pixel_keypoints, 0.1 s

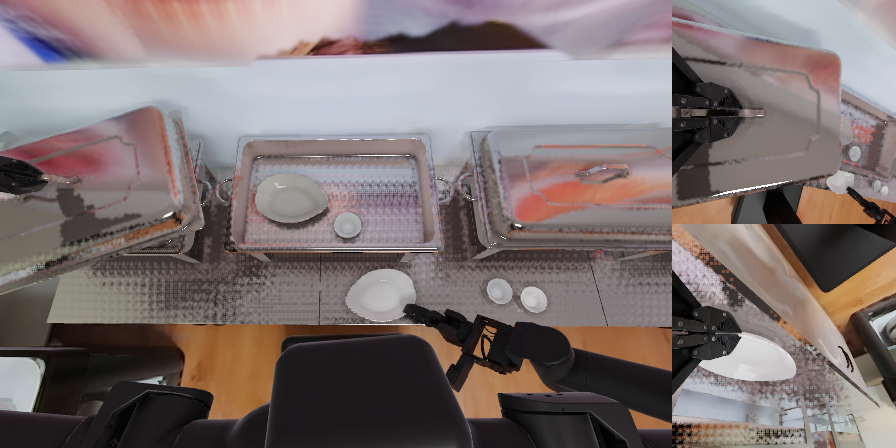R 197 233 825, -65 -11 75, -50 -68 -53, 2. L -553 -80 557, 47 14 87, 33 89 -32, 10. Camera 903, -3 -33 -94

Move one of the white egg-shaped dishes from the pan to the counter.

R611652506573634511568623500 L117404500203442503203429497
